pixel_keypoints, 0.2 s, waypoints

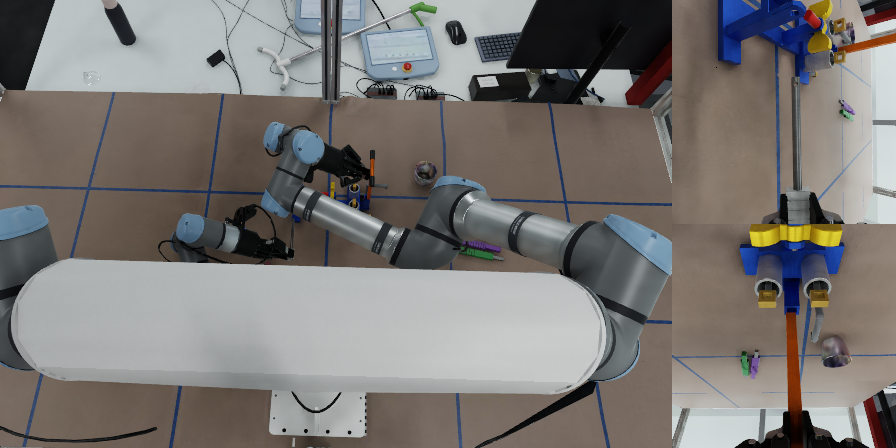R 90 -145 1464, 82 26 52, 4 -92 40, 14. L -143 89 1481, 81 26 53, 59 -30 -75, 22. Camera 1505, 1 -40 -92

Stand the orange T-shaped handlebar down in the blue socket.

R496406501529431503530422499 L416530500454543505451546494
